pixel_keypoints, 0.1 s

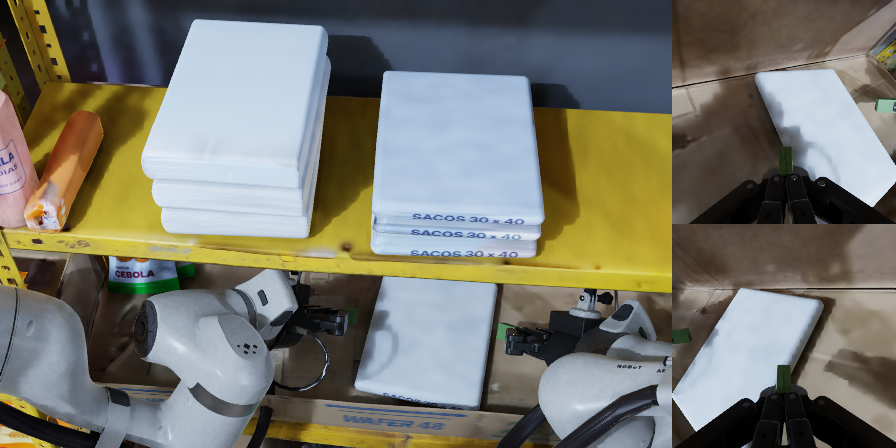R 243 154 1240, -50 -10 86, 86 6 51, 0. L 19 134 1269, 72 3 70, 69 10 -72, 0. Camera 1078, -1 -67 -74

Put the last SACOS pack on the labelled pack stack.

R728697508663669508674669508 L454652507519647508511645505
